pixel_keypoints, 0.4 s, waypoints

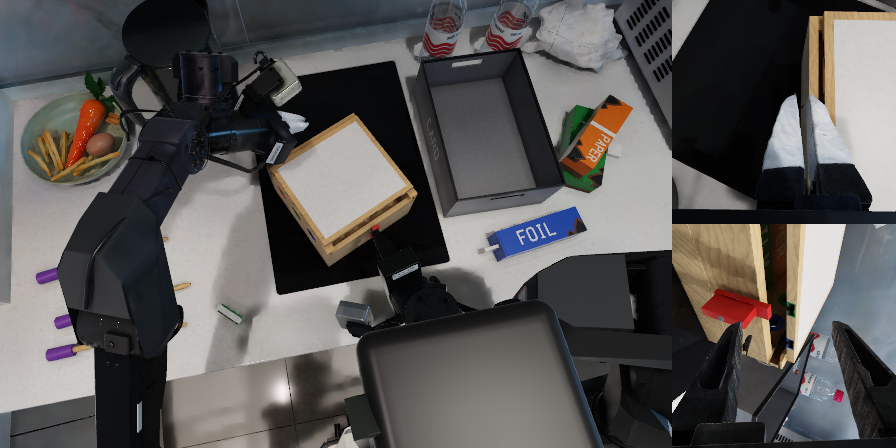R 71 34 630, -36 -68 64, -23 -61 -76, 47. L -57 -160 670, 62 -24 75, 58 78 -23, 0. Camera 743, 0 -29 -96

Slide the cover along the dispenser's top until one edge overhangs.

R583637502548555499540521504 L410358512472358510465345511
